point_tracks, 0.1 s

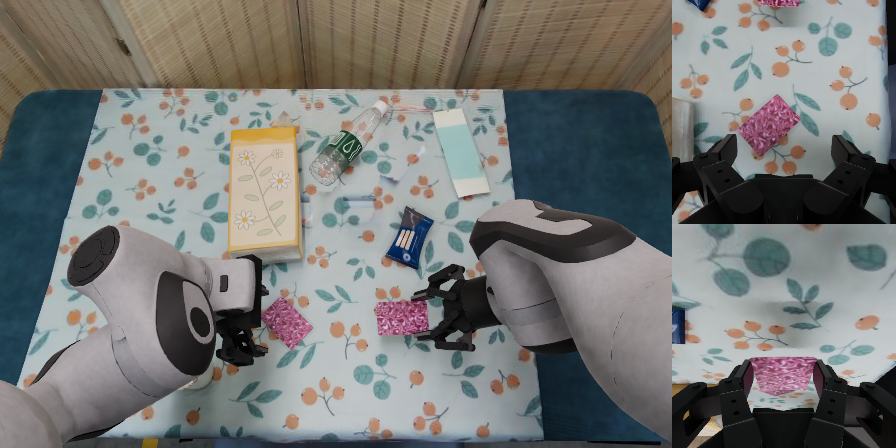R 145 155 802, -63 31 71, 2 92 -39, 53. L -118 154 754, 38 38 84, 5 90 -42, 85. Camera 870, -1 -40 -92
0: (482.8, 301.9, 0.717)
1: (420.2, 294.8, 0.816)
2: (424.1, 337.9, 0.788)
10: (216.3, 303.4, 0.652)
11: (261.0, 355.1, 0.731)
12: (262.2, 289.3, 0.776)

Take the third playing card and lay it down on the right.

0: (501.5, 299.6, 0.755)
1: (440.6, 300.0, 0.851)
2: (444.9, 331.2, 0.829)
10: (114.0, 339.2, 0.645)
11: (193.5, 382.8, 0.699)
12: (198.7, 312.0, 0.742)
